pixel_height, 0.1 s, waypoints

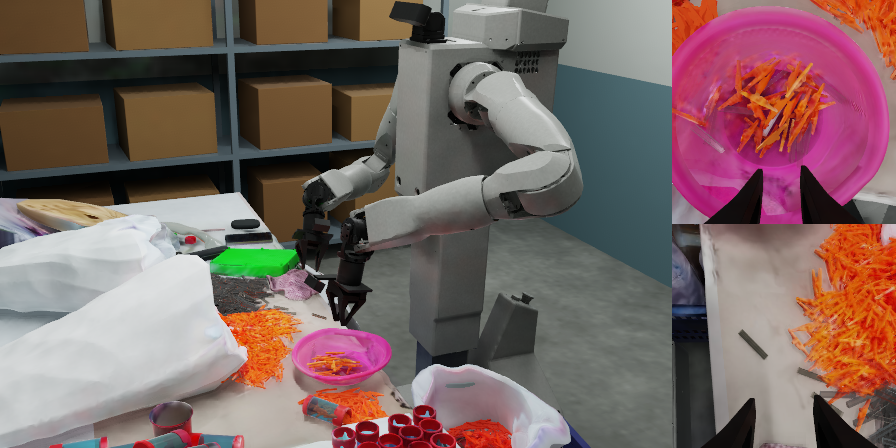R -69 774 1788, -5 74 -67, -96 -23 -19, 35. L 11 767 1469, -19 98 -12, -52 0 85, 24. Camera 897, 0 34 94, 100 0 0

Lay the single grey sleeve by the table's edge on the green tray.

R319291073519468500498 L341319130500500499501
